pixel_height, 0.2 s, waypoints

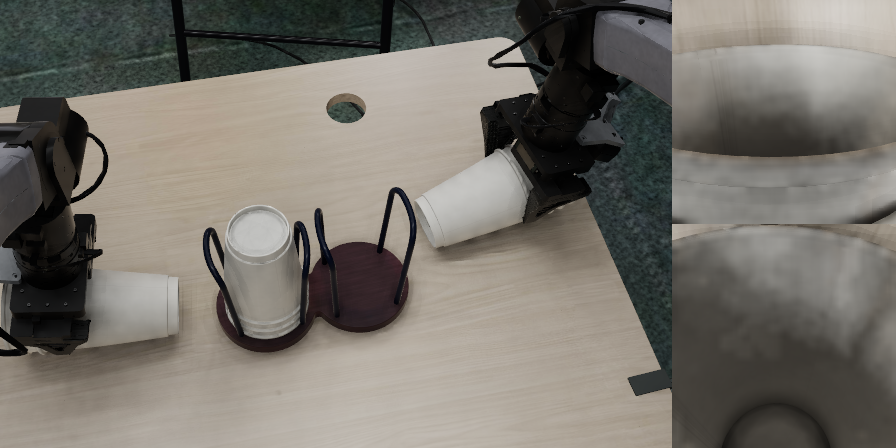R 198 768 569, -23 97 -4, 39 5 -92, 87. L -275 768 412, -13 99 0, -9 -1 100, 88. Camera 819, 0 83 56, 100 0 0

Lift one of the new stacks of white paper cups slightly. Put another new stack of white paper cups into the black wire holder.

R515197042494500499498 L065310050499500500498
